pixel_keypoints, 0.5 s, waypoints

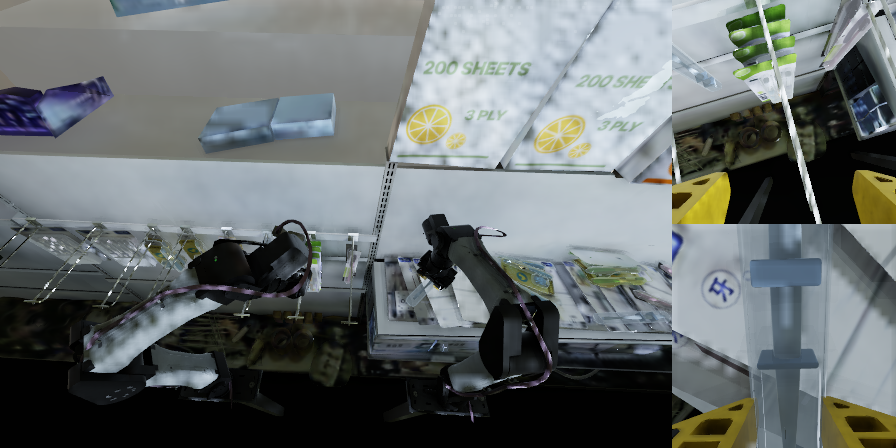R 288 171 814, 9 58 81, 67 56 -48, 29. L -109 117 640, 16 10 98, 95 25 -18, 59. Camera 882, 1 -62 -79

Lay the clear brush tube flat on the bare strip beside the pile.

R574555517564578507570580533 L434581500471582499438566501
